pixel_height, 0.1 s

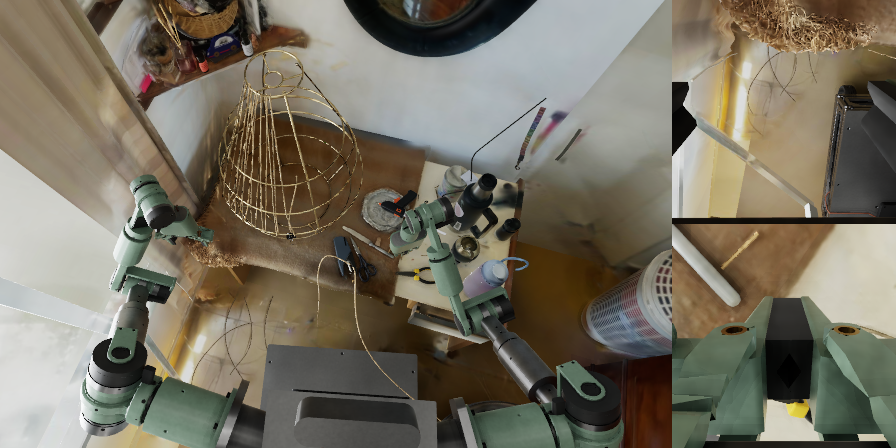R 232 1282 428, 10 99 11, 94 -13 33, 0. L -385 1152 406, 0 100 -2, 100 0 -5, 75. Camera 1338, 2 93 37, 100 -2 0

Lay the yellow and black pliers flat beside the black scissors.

R406253058496481499500 L191242185500500500500
